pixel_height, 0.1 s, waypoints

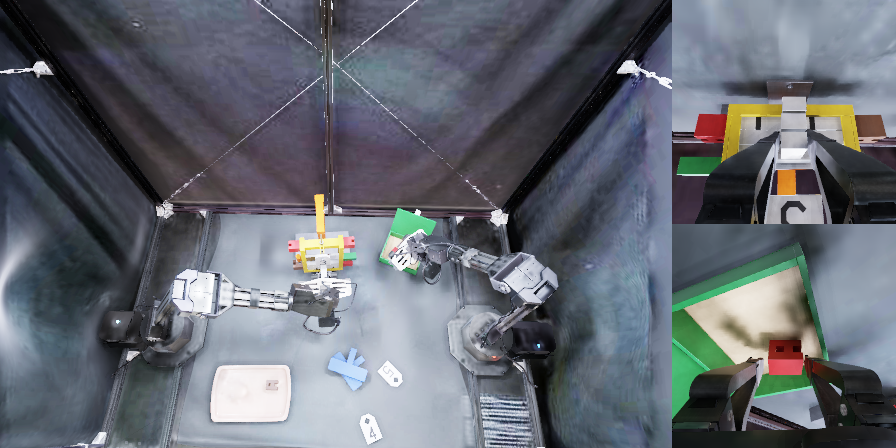R 197 1208 512, -29 93 25, -68 -1 -74, 40. L -36 1160 415, -3 78 63, -100 1 -6, 18. Camera 1236, 0 89 45, 100 0 0

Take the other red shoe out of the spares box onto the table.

R395252026501500500500 L324275076500499500491
